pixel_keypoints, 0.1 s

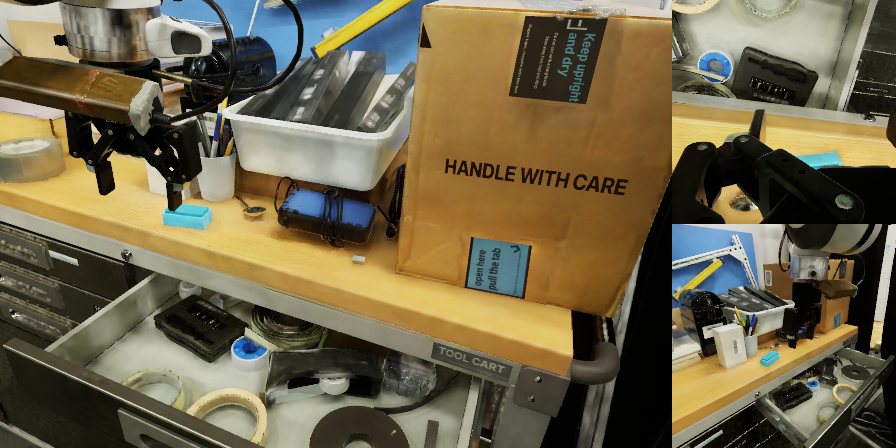R -231 -28 545, -10 84 53, -96 -22 16, 87. Camera 679, 4 -88 -48

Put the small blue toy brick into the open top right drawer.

R317312599367460585292440583
